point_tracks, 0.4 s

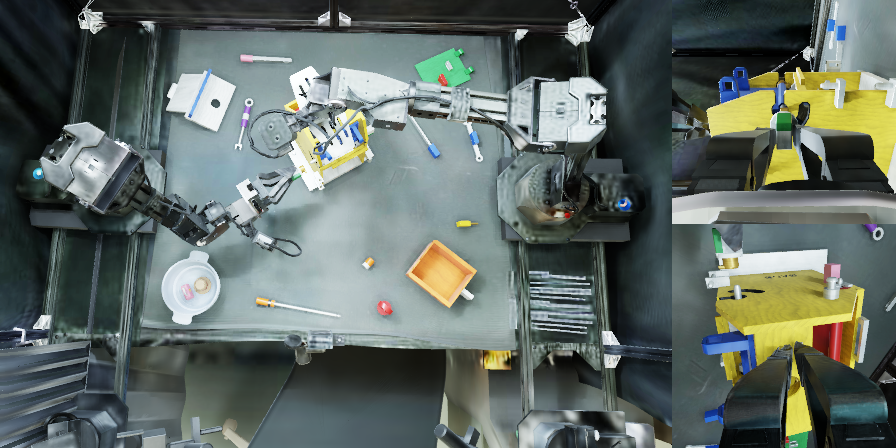R -37 -182 887, -22 5 98, -47 -88 -6, 0. L -89 -104 968, 85 -51 10, 0 18 98, 12. Camera 1064, 1 -19 -98
0: (329.0, 107.1, 0.770)
1: (318.5, 130.7, 0.888)
2: (313.4, 121.1, 0.886)
10: (240.0, 202.6, 0.956)
11: (292.6, 174.8, 0.983)
12: (291.2, 170.3, 0.952)

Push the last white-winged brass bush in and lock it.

0: (327.6, 110.4, 0.784)
1: (319.5, 133.8, 0.902)
2: (314.4, 124.4, 0.902)
10: (244.9, 199.8, 0.957)
11: (296.5, 170.2, 0.978)
12: (295.7, 167.3, 0.959)
